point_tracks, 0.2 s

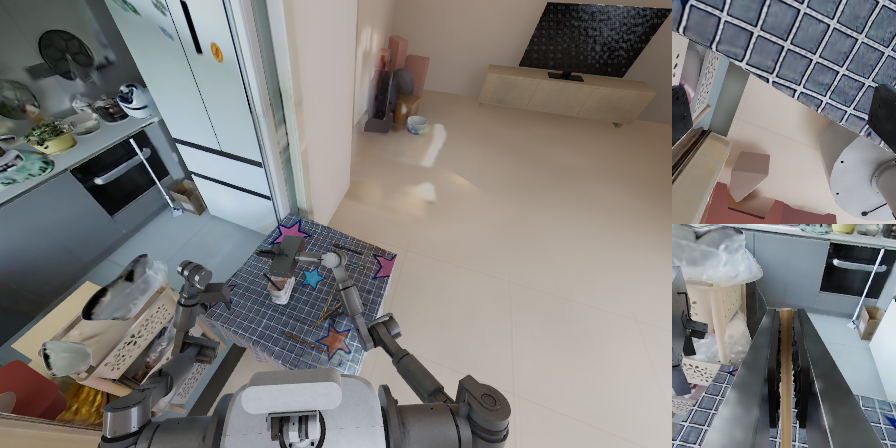R -309 118 1068, -93 -4 35, 25 -77 58, 5. L -518 365 1151, 1 67 74, 100 -4 2, 94. Camera 1257, -1 -67 -74
0: (285.5, 255.7, 1.025)
1: (258.6, 255.8, 1.061)
2: (261.1, 250.7, 1.075)
10: (207.2, 294.5, 1.062)
11: (230.6, 306.9, 1.153)
12: (204.3, 307.9, 1.150)

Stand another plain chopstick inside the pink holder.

0: (281.3, 265.1, 1.071)
1: (254.8, 262.8, 1.101)
2: (257.1, 258.9, 1.113)
10: (207.2, 294.5, 1.062)
11: (230.6, 306.8, 1.152)
12: (204.3, 307.9, 1.150)
